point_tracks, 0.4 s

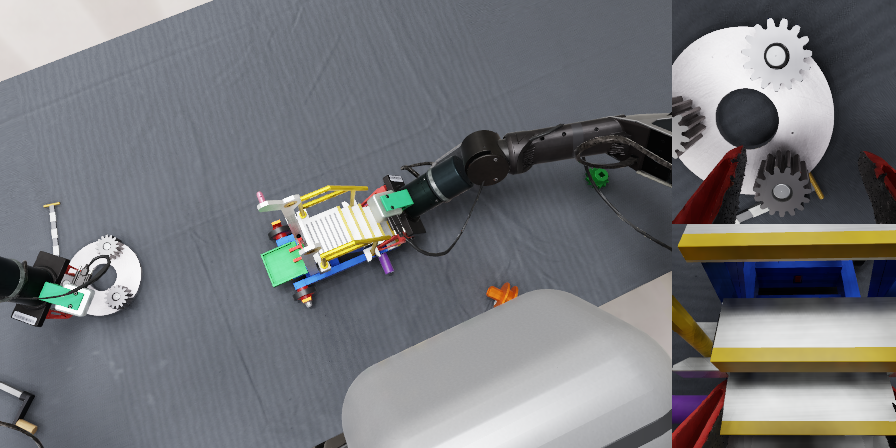R 66 4 897, -72 45 53, -39 -89 23, 72. L -444 119 851, 17 28 94, -29 93 -23, 59. Camera 923, 0 -23 -97
0: (428.3, 193.8, 0.834)
1: (383.8, 249.6, 0.887)
2: (362.7, 203.6, 0.908)
10: (17.9, 282.1, 0.737)
11: (62.4, 317.3, 0.842)
12: (81.6, 272.2, 0.860)

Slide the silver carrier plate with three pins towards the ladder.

0: (427.2, 192.5, 0.829)
1: (377.0, 238.3, 0.884)
2: (365.2, 212.4, 0.896)
